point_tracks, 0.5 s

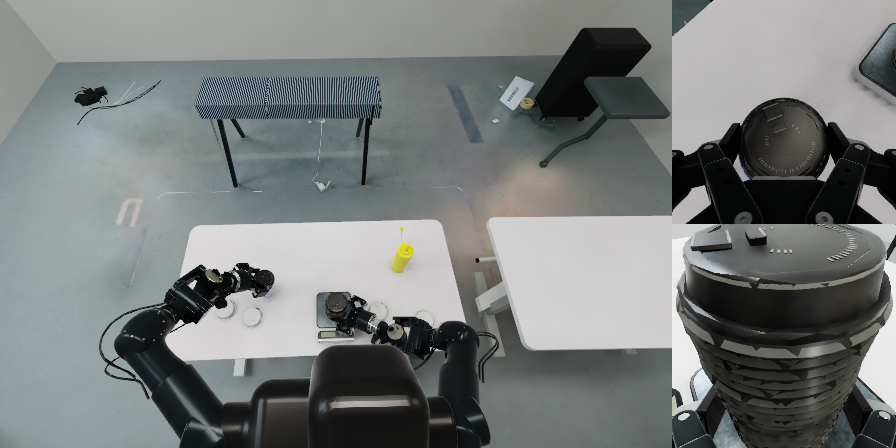R 3 333 1177, -79 -16 59, 48 -76 43, 84. L -269 202 1125, 43 9 90, 65 66 -37, 76. Camera 1252, 1 -49 -87
0: (362.6, 320.0, 1.105)
1: (330.3, 321.1, 1.154)
2: (343.1, 297.7, 1.199)
10: (241.1, 280.8, 1.017)
11: (271.3, 287.7, 1.107)
12: (256.8, 268.9, 1.143)

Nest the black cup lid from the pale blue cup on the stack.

0: (362.6, 320.1, 1.105)
1: (330.6, 320.5, 1.155)
2: (342.7, 298.3, 1.198)
10: (260.7, 283.8, 0.976)
11: (290.0, 291.0, 1.065)
12: (276.4, 271.8, 1.100)
